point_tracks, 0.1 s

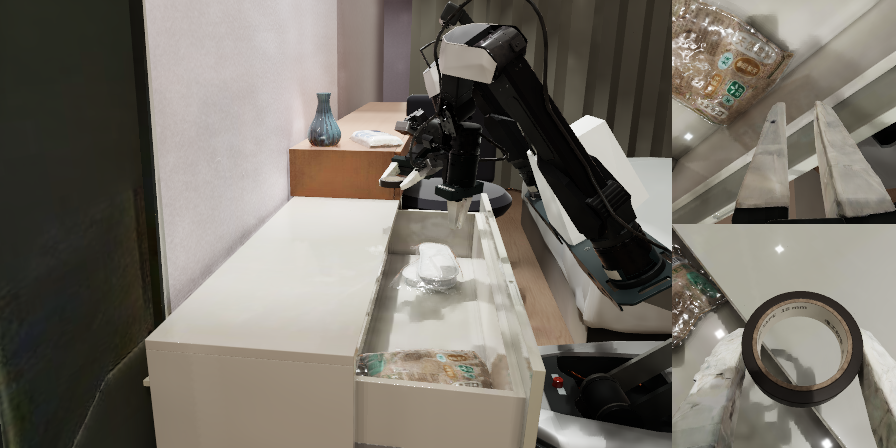R 137 -98 1427, -66 59 -47, -68 -19 71, 62. L 250 -5 1230, -4 93 35, 75 -21 63, 18. Camera 699, -1 -96 -28
0: (422.2, 156.3, 1.483)
1: (405.9, 185.5, 1.398)
2: (380.4, 180.6, 1.456)
10: (463.0, 165.3, 1.188)
11: (462.1, 219.7, 1.242)
12: (450.7, 223.4, 1.219)

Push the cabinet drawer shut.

0: (425.0, 150.3, 1.494)
1: (399.5, 176.9, 1.427)
2: (387.7, 174.4, 1.457)
10: (475.0, 169.4, 1.172)
11: (474.3, 224.8, 1.224)
12: (463.2, 228.7, 1.199)
